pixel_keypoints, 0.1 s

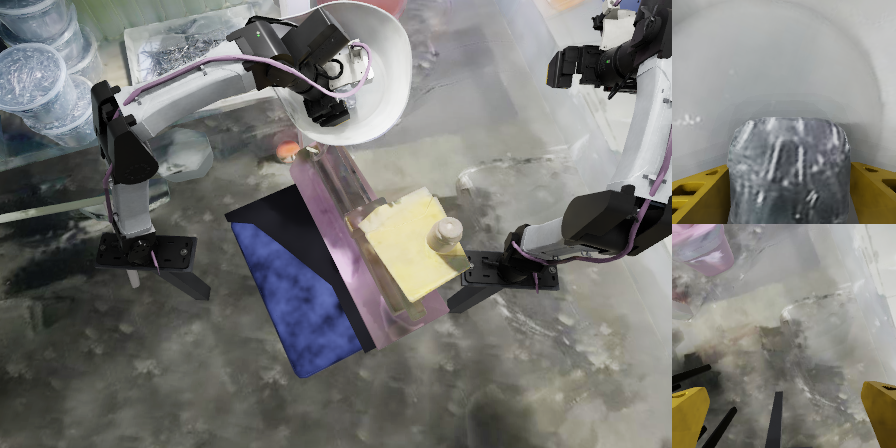R 445 -261 807, 2 -12 99, 100 6 -1, 94. L -1 -248 873, 41 -2 91, 32 94 -12, 68. Camera 969, 1 -34 -94

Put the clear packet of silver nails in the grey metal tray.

L459262419501309427490277426
